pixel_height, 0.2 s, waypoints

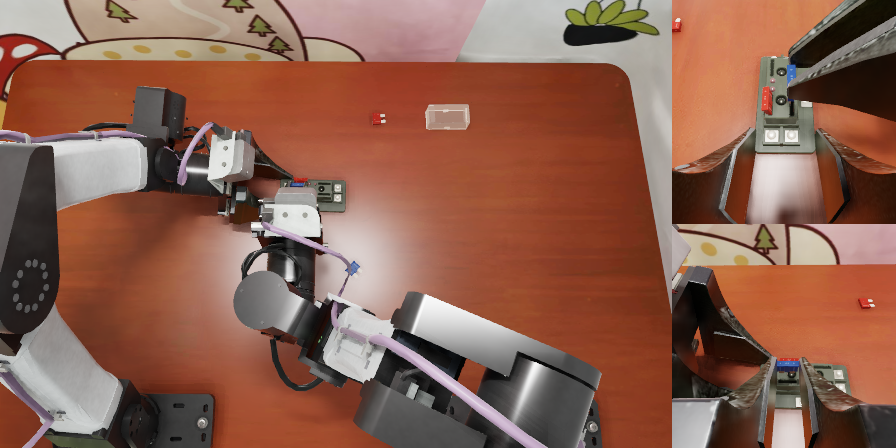R -52 602 197, 1 8 100, 100 1 -1, 18. L -77 657 211, 97 24 -3, -2 -2 -100, 48. Camera 675, 0 97 24, 100 0 0

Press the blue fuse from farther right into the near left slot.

R298193061498501497485 L283192018500500500490
